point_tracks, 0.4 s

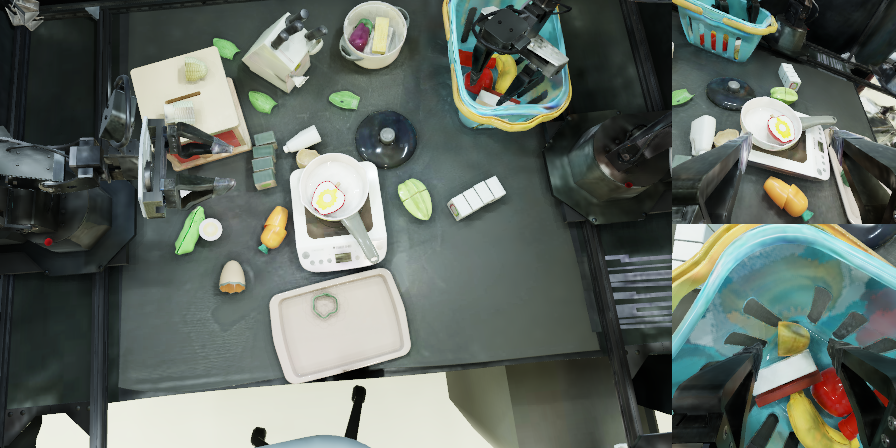R 260 -229 762, -31 62 72, -66 -69 31, 50. L -154 -81 627, 97 -7 22, 18 81 -56, 60. Camera 783, -1 -21 -98
0: (532.7, 23.8, 0.676)
1: (504.4, 102.5, 0.751)
2: (473.0, 78.1, 0.773)
10: (134.9, 169.6, 0.601)
11: (227.8, 187.9, 0.605)
12: (225.3, 146.0, 0.650)

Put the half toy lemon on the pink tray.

0: (524.6, 37.8, 0.708)
1: (497.8, 112.0, 0.783)
2: (468.2, 88.3, 0.805)
